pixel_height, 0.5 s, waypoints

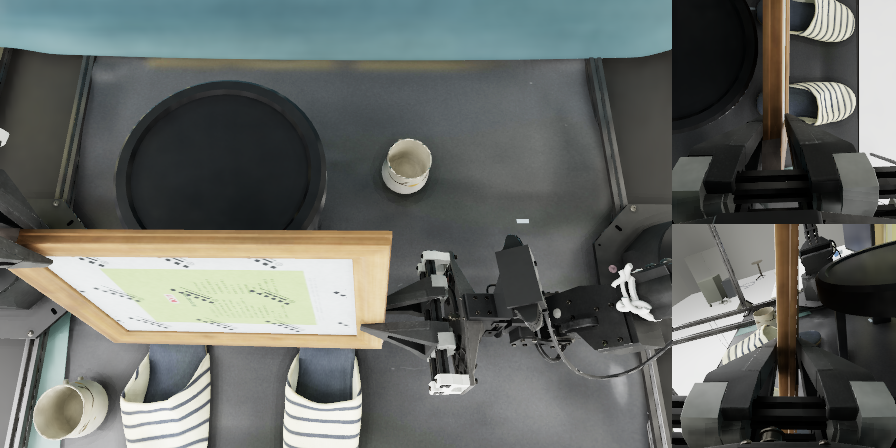R 32 511 45, -100 -5 1, -1 27 96, 13. L -260 381 92, 50 85 -18, 0 -21 -98, 13. Camera 681, -1 96 29, 100 1 0

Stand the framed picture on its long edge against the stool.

R369312119504501496487 L076259261498501500487
